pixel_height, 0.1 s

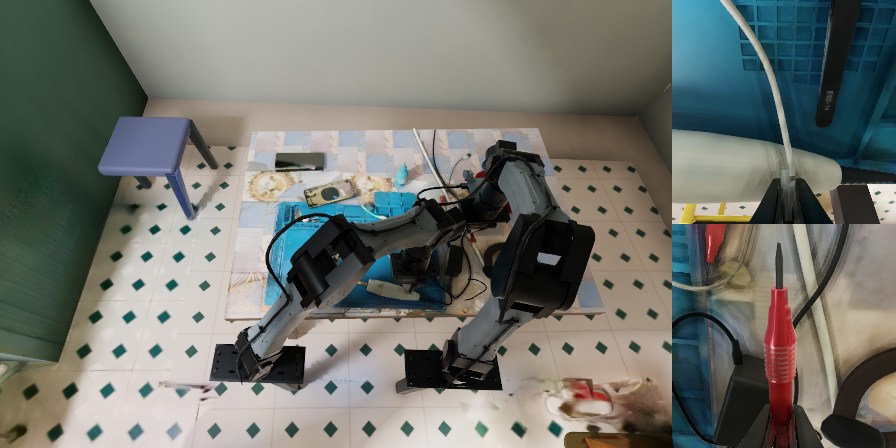R 332 767 401, 0 100 -1, 100 0 6, 10. L 172 818 268, -1 96 -27, 100 1 0, 8. Camera 865, 0 88 47, 100 1 0

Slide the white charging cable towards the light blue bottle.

R472228098500500500490 L407280077501503500492
